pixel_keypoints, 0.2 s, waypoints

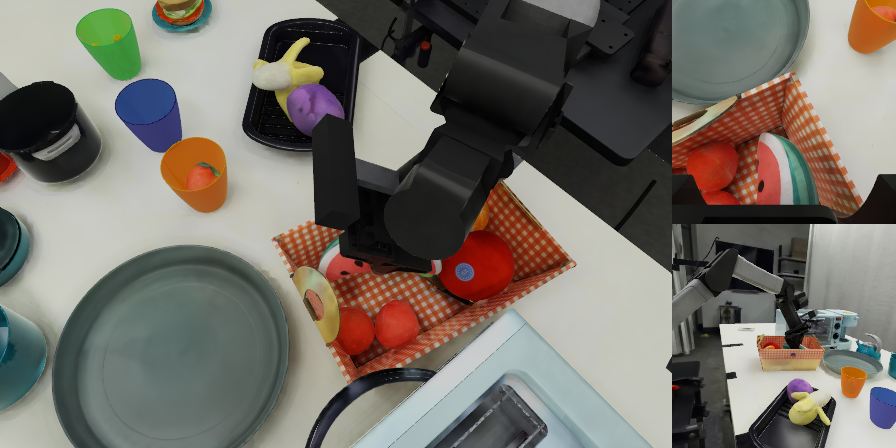R 50 28 525, -53 41 74, -5 -89 46, 45. Camera 556, 1 -46 -89

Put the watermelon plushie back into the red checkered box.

R621485521545590514540525507
